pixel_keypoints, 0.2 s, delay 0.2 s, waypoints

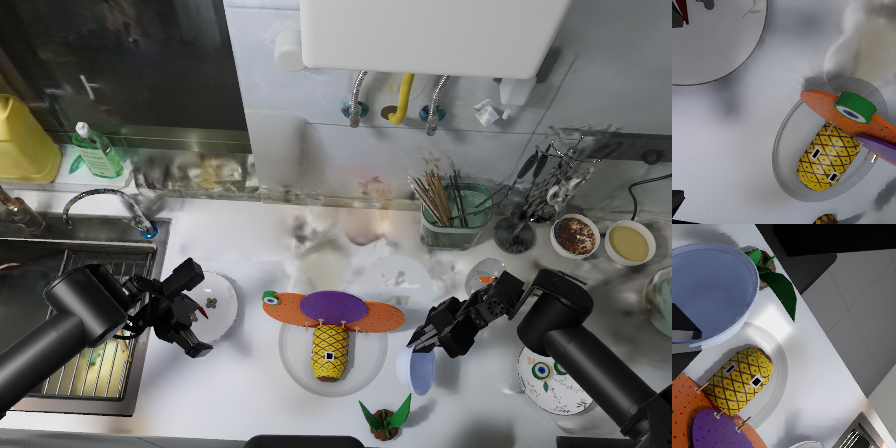R 157 233 1096, -62 51 59, -60 -80 6, 3. L -267 223 1160, 55 42 72, 40 63 -67, 107. Camera 1252, 2 -45 -89

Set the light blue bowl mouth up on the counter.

R622637507588685513583675514 L320624508365686525349614512
